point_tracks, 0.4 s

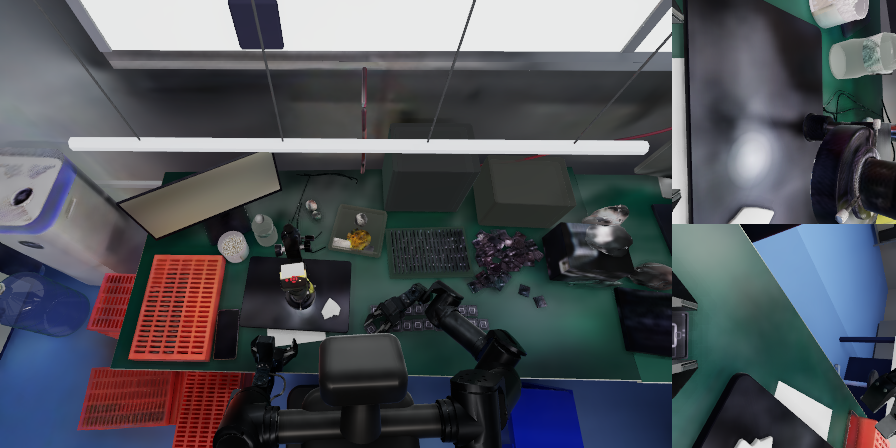R 126 365 1281, -70 66 25, -56 -74 37, 38. L -192 373 1211, 8 -44 90, 100 9 -5, 107. Camera 1333, -1 -44 -90
0: (397.6, 307.6, 1.251)
1: (376.9, 335.4, 1.271)
2: (367.0, 321.5, 1.292)
10: (269.1, 365.1, 1.104)
11: (296.9, 338.7, 1.208)
12: (259.1, 334.8, 1.214)

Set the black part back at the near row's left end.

0: (397.4, 308.0, 1.253)
1: (376.1, 334.7, 1.275)
2: (367.7, 323.0, 1.293)
